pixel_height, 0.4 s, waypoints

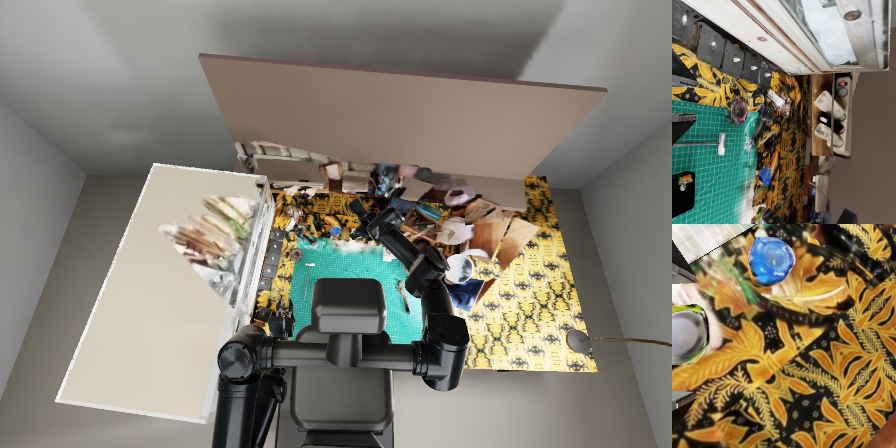R 116 1374 590, -26 93 27, 72 0 69, 79. L -171 1263 249, 3 37 93, 100 0 -3, 20. Camera 1405, 1 91 41, 100 -1 0

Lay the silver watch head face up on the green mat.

R358231016500499500499 L286303142500500500501
